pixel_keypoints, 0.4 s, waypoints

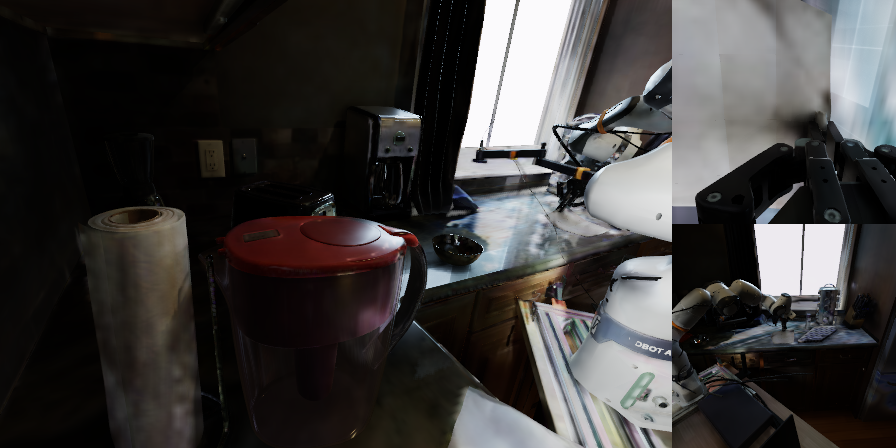R 842 -58 1212, -22 76 61, -47 -63 61, 9. Camera 403, 4 -93 -37

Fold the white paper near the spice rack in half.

R759439448731475468727470460
